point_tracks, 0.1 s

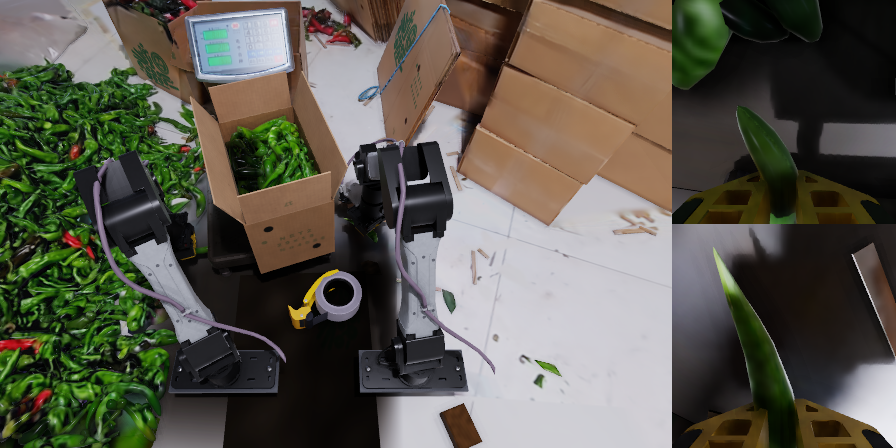R 82 9 1042, -4 55 83, 77 -52 38, 10. L -362 66 1005, 21 57 79, -16 -78 60, 10. Camera 934, 0 -54 -84
0: (372.9, 199.9, 0.942)
1: (363.4, 230.7, 1.036)
2: (371.9, 224.6, 1.048)
10: (164.6, 223.0, 0.910)
11: (191.3, 245.7, 1.014)
12: (190.7, 255.4, 0.996)

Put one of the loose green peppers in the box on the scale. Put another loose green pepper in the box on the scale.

0: (374.3, 192.9, 0.927)
1: (364.1, 222.1, 1.026)
2: (372.0, 216.5, 1.036)
10: (158.3, 215.4, 0.892)
11: (185.1, 237.0, 1.000)
12: (184.6, 246.6, 0.985)
